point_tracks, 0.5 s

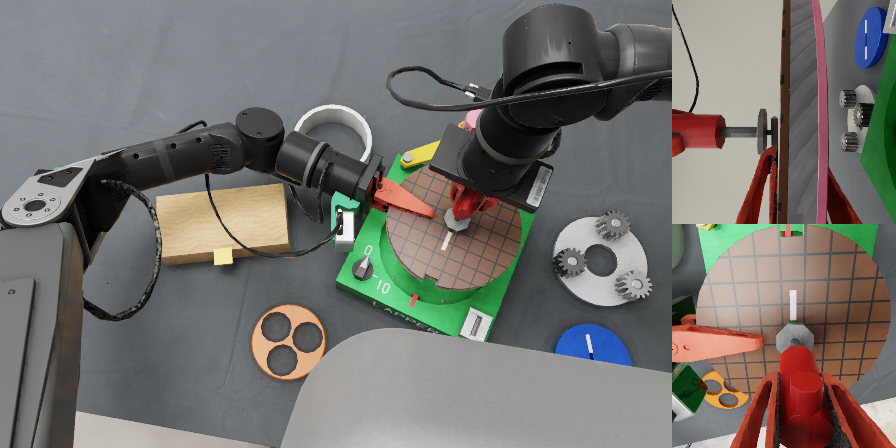R 144 -25 582, 0 34 94, 90 42 -15, 22. L 110 -16 666, 90 41 -14, 0 32 95, 12. Camera 787, 0 -32 -95
0: (500.3, 149.0, 0.469)
1: (450.4, 193.2, 0.585)
2: (486.5, 209.1, 0.578)
10: (337.3, 172.5, 0.682)
11: (422.5, 215.1, 0.681)
12: (426.5, 206.5, 0.651)

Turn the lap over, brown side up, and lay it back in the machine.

0: (496.2, 153.3, 0.475)
1: (452.7, 198.5, 0.591)
2: (478.5, 209.8, 0.586)
10: (337.3, 172.5, 0.682)
11: (423.2, 213.5, 0.675)
12: (425.8, 208.0, 0.656)
